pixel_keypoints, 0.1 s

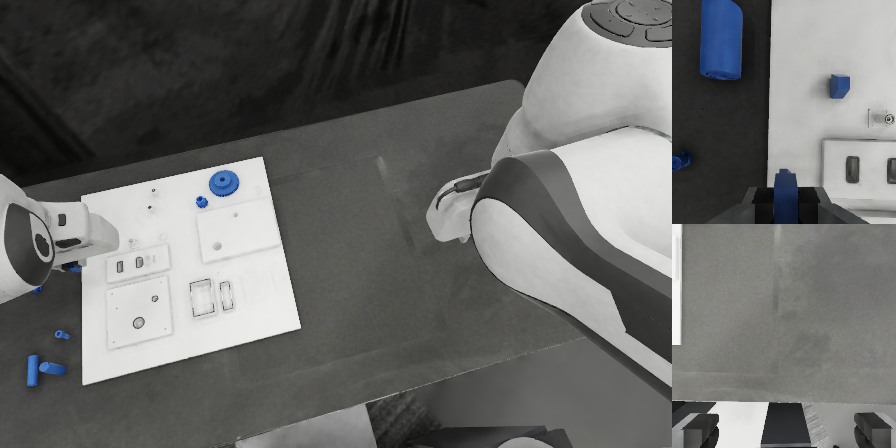R 201 -2 525, 3 46 89, 96 -27 11, 77. L -468 70 764, -1 44 90, 96 -25 14, 11. Camera 790, -1 -43 -90

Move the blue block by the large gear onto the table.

R702412500625515500702481500 L181540494234575495219580497
